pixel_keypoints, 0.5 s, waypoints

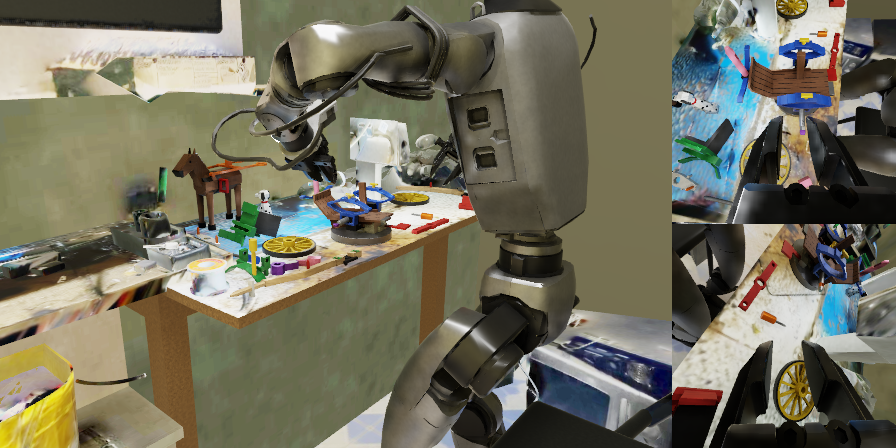R 208 -95 1096, -57 76 -29, -81 -58 7, 26. L -17 -74 870, 37 48 80, 87 14 -48, 22. Camera 302, 0 -96 -29

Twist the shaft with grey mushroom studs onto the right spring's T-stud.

R644349512623430545611416527 L457363499498435500479431497
